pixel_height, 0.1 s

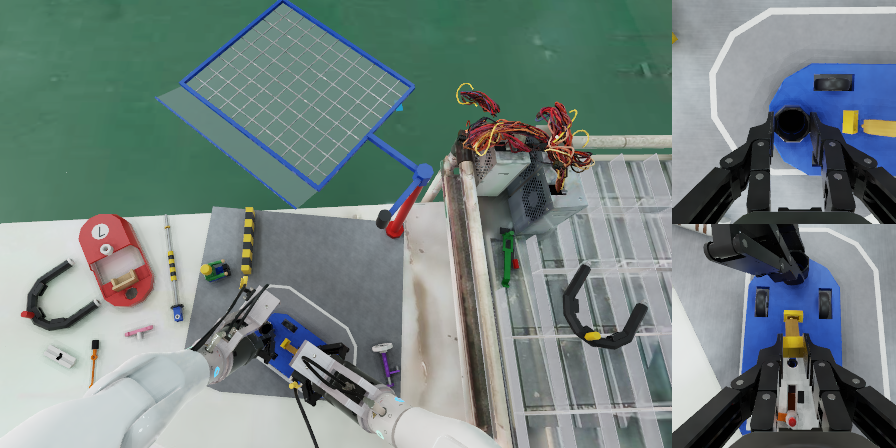R -39 846 33, -53 77 35, 55 0 84, 16. L -115 873 86, 20 94 28, 82 0 -58, 29. Camera 918, 4 94 34, 100 -4 0

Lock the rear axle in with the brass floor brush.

R300355072500500500484 L264329044500500500471
